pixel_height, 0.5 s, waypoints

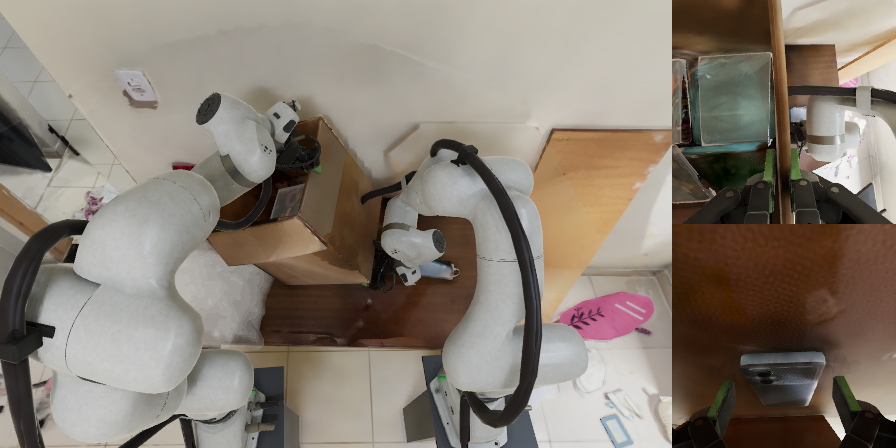R 76 1288 545, -57 82 8, -15 0 -99, 87. L -71 808 625, 50 83 24, 86 -48 -14, 15. Camera 1304, -2 87 50, 100 2 0

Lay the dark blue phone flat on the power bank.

R364272012500500500501 L308167497502498499485
